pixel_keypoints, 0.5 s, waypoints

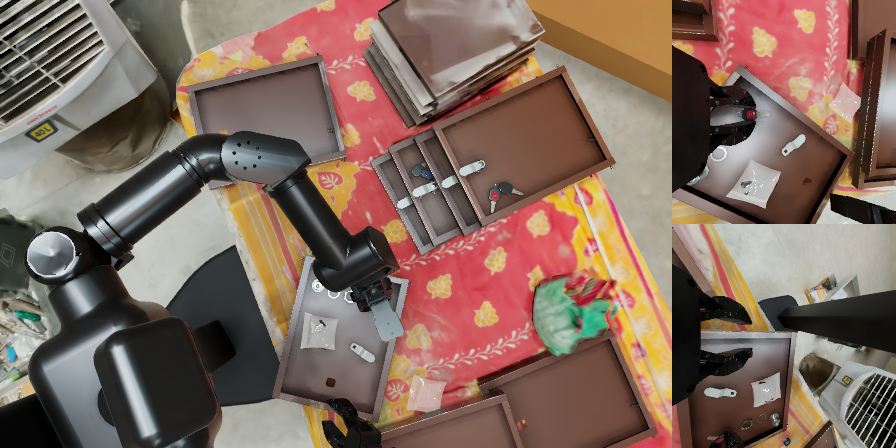R -11 430 1143, -48 -20 85, 22 -97 -10, 44. L 90 186 1191, 13 39 91, -92 39 -4, 24. Camera 1229, 0 -9 -100

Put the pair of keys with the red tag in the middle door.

R522827500492800500498764500 L535595502526623502549608502
